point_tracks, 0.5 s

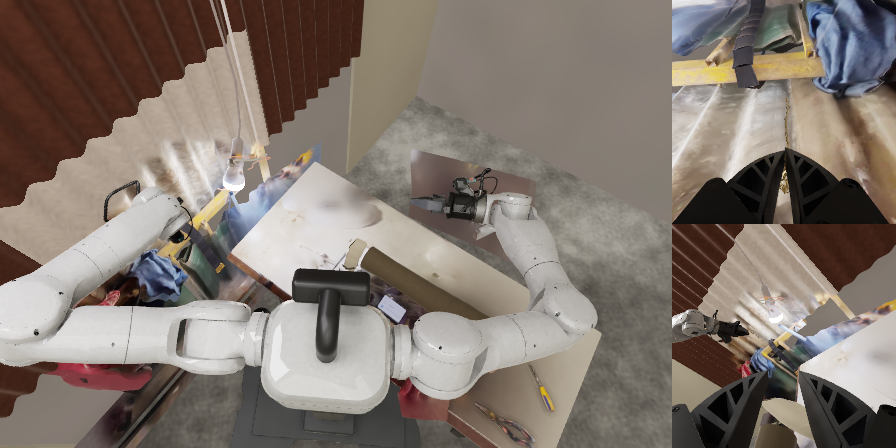R 217 -56 1105, -97 -14 22, 24 -21 95, 27. L -487 -9 1091, -44 6 90, -65 67 -36, 10. Camera 1274, 1 -47 -88
0: (460.2, 209.2, 1.079)
1: (414.5, 205.0, 1.083)
2: (415.5, 202.2, 1.127)
10: (157.6, 217.5, 0.983)
11: (151.4, 224.4, 1.085)
12: (160.2, 217.1, 1.096)

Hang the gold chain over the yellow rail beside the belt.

0: (460.2, 209.3, 1.079)
1: (414.5, 205.0, 1.083)
2: (415.5, 202.1, 1.128)
10: (161.9, 222.9, 1.008)
11: (156.6, 227.9, 1.112)
12: (162.4, 223.1, 1.119)
